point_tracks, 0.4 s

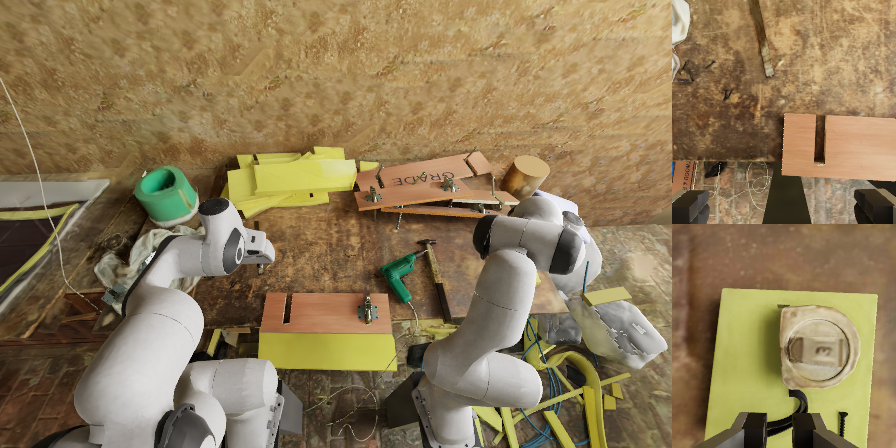R 776 149 1146, -2 59 80, 100 4 0, 14. L -285 129 872, 0 61 80, 100 -3 3, 78. Camera 1091, -1 -62 -79
0: (543.1, 244.6, 1.050)
1: (521.0, 260.1, 1.146)
2: (529.1, 260.4, 1.146)
10: (233.9, 244.2, 0.777)
11: (260.7, 264.7, 0.874)
12: (229.0, 265.8, 0.871)

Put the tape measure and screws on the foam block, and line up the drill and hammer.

0: (522.1, 242.7, 1.045)
1: (502.1, 260.1, 1.137)
2: (512.2, 258.8, 1.140)
